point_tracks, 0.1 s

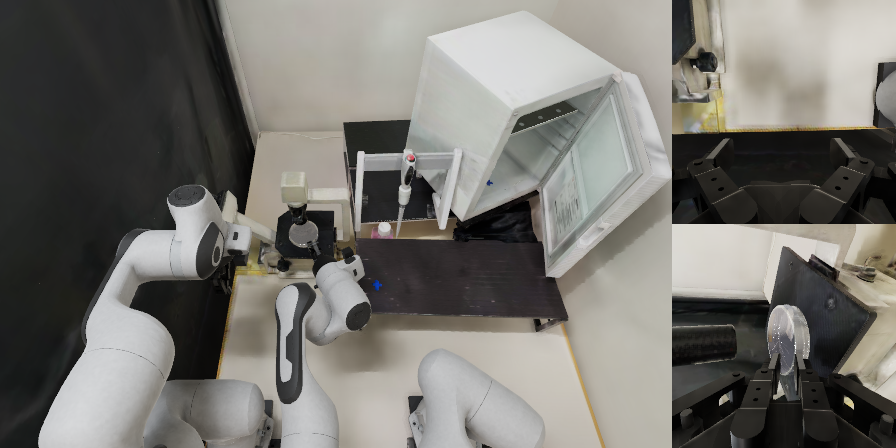R -72 73 1091, -38 -42 83, 25 81 53, 14. L -276 135 957, 2 58 81, -1 82 -58, 85. Camera 1177, -3 -55 -83
0: (326.2, 269.1, 0.992)
1: (310.4, 243.8, 1.082)
2: (313.7, 252.7, 1.100)
10: (218.0, 251.6, 0.860)
11: (227.2, 293.8, 0.927)
12: (234.4, 257.9, 0.988)

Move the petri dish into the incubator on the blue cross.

0: (327.4, 265.4, 0.970)
1: (311.6, 244.1, 1.068)
2: (313.6, 249.8, 1.077)
